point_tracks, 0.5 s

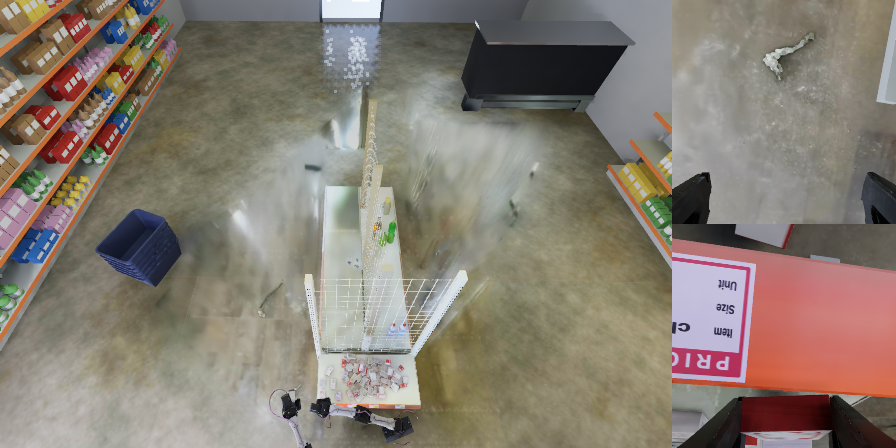R -91 1295 2386, -7 9 99, -99 13 -8, 36. L -302 1237 2239, -6 23 97, 99 -12 10, 68. Camera 2831, 0 -61 -79
0: (324.2, 407.0, 2.266)
1: (327.4, 398.7, 2.388)
2: (319.8, 400.1, 2.383)
10: (291.2, 408.1, 2.122)
11: (298.8, 401.5, 2.243)
12: (286.0, 403.8, 2.234)

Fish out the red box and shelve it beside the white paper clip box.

0: (324.3, 407.2, 2.277)
1: (325.1, 399.7, 2.396)
2: (322.4, 400.2, 2.395)
10: (291.2, 408.1, 2.122)
11: (298.8, 401.5, 2.243)
12: (285.9, 403.8, 2.234)
